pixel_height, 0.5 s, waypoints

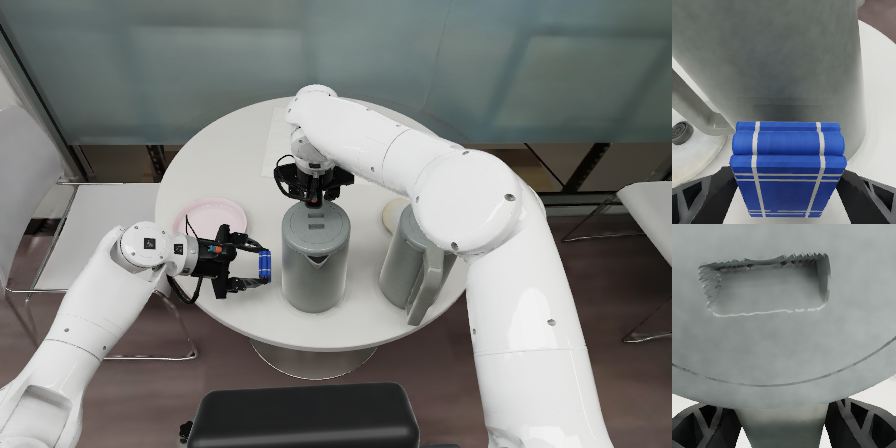R 0 657 595, 1 97 25, -100 1 1, 35. L -100 772 489, 78 57 26, 7 34 -94, 51. Camera 870, 5 78 62, 100 -7 0

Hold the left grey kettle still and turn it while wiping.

R325196220496534502465 L261259130501500504460
